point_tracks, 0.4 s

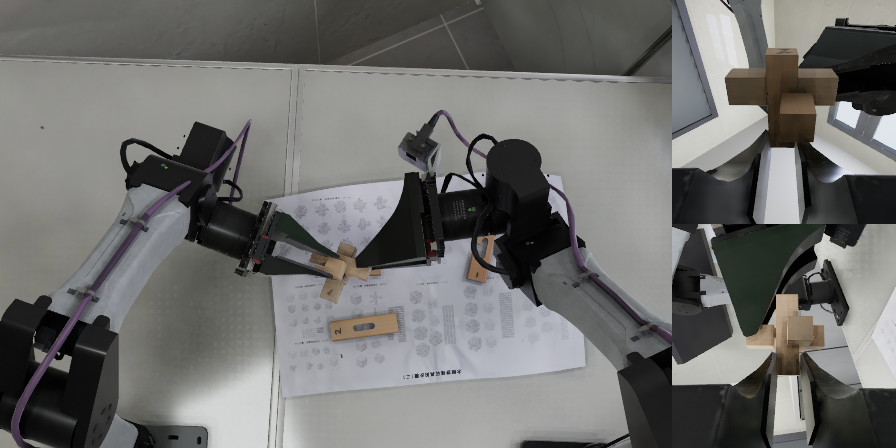R 37 39 860, -99 13 10, 13 21 97, 19. L -14 46 835, 92 37 13, 35 -93 15, 19. Camera 1028, 0 -17 -99
0: (470.5, 244.0, 0.848)
1: (366.2, 254.2, 0.842)
2: (369.1, 259.7, 0.879)
10: (224.9, 225.7, 0.820)
11: (329.9, 248.5, 0.838)
12: (318.0, 280.2, 0.832)

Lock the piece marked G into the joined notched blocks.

0: (470.5, 246.1, 0.840)
1: (365.9, 256.5, 0.844)
2: (367.5, 259.4, 0.863)
10: (224.9, 226.3, 0.821)
11: (326.8, 256.4, 0.839)
12: (320.7, 272.8, 0.836)
